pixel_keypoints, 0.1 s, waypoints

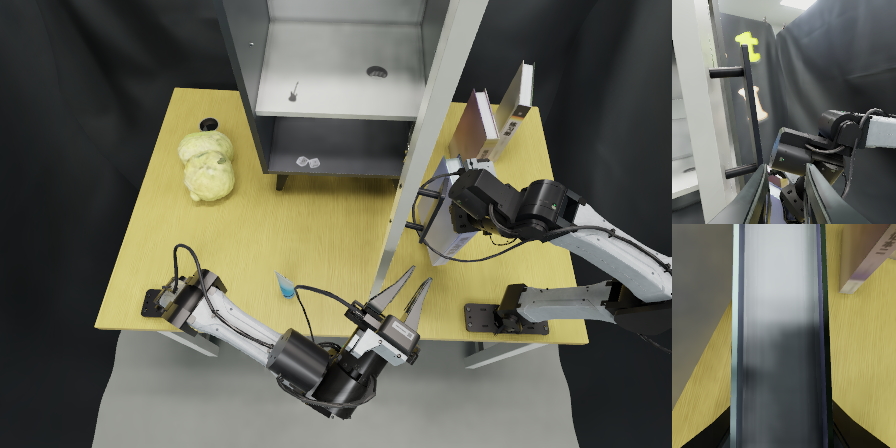R 260 -33 822, -12 -15 98, 99 -14 10, 36. L 104 74 518, 57 -82 4, 81 56 -16, 23. Camera 997, 1 -43 -90

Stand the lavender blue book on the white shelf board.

R674531454628527456634520456 L477686516554608505529571517
